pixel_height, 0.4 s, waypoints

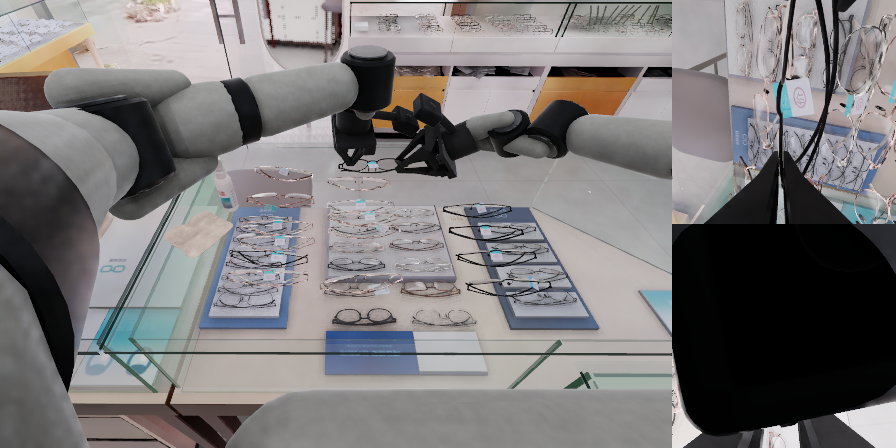R 123 372 523, -81 56 18, 9 -18 98, 19. L 26 367 529, -2 97 23, 9 23 -97, 3. Base. Camera 668, 0 71 70, 100 1 0

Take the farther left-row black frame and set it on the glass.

R402165295501500501495 L351161300500500500515 B500500500
